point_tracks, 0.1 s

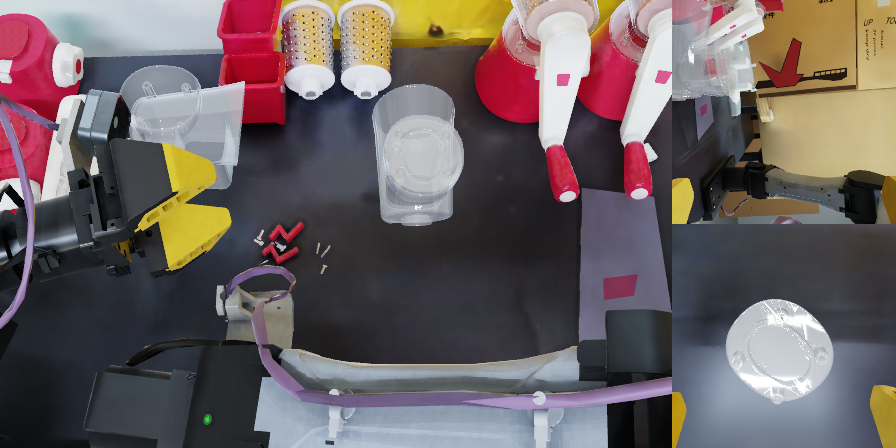R -65 163 657, -2 15 99, 100 -3 3, 92. L -97 -20 544, 96 -26 11, 3 -31 -95, 92. Camera 726, 0 -37 -93
0: (252.7, 418.9, 0.538)
1: (202.5, 405.9, 0.655)
2: (326.5, 401.5, 0.658)
10: (47.4, 240.1, 0.530)
11: (196.1, 169.6, 0.491)
12: (217.0, 221.0, 0.597)

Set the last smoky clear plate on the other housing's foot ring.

0: (255.9, 421.3, 0.540)
1: (207.8, 403.0, 0.659)
2: (331.8, 399.3, 0.660)
10: (47.4, 240.1, 0.530)
11: (195.9, 169.4, 0.490)
12: (217.1, 221.0, 0.598)
